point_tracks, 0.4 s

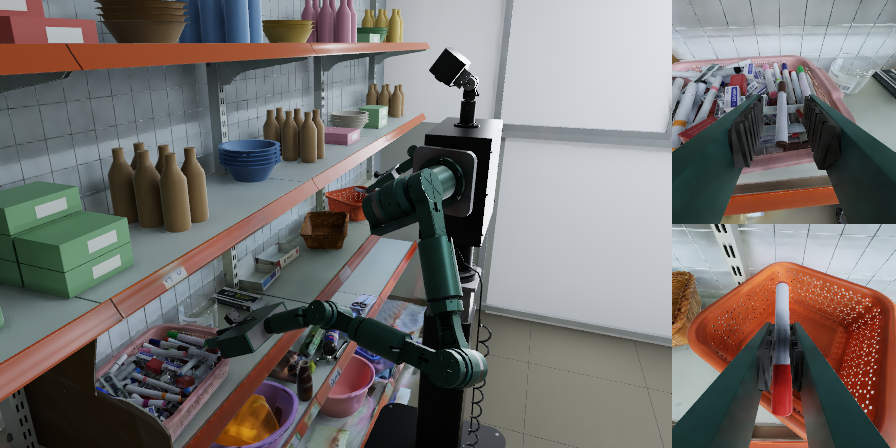R 155 -160 2317, -74 46 49, 34 -36 87, 13. L -274 265 1149, -80 29 52, 43 -31 85, 32. Camera 779, 0 -94 -34
0: (389.8, 176.5, 2.259)
1: (368.3, 190.6, 2.303)
2: (370.3, 188.5, 2.331)
10: (254.6, 329.3, 1.087)
11: (224.2, 333.3, 1.171)
12: (209.9, 344.6, 1.127)

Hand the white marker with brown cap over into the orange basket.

0: (390.5, 175.6, 2.270)
1: (369.6, 189.0, 2.323)
2: (371.0, 187.8, 2.340)
10: (254.2, 329.6, 1.086)
11: (223.9, 333.1, 1.170)
12: (209.4, 344.4, 1.126)
